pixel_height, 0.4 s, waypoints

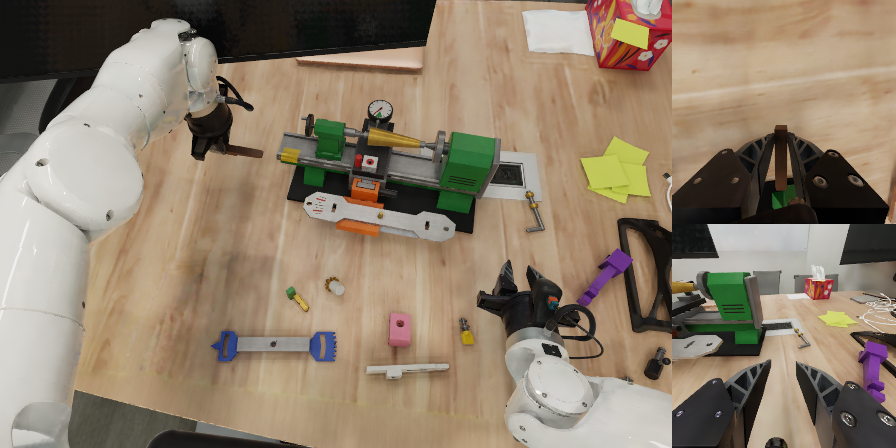R 303 718 291, 17 41 89, 98 4 -21, 30. L -215 727 558, 4 99 16, 22 -17 96, 15. Camera 802, 0 88 47, 100 0 0

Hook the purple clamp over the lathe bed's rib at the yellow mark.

R583281066493555499501 L226147075500500500493
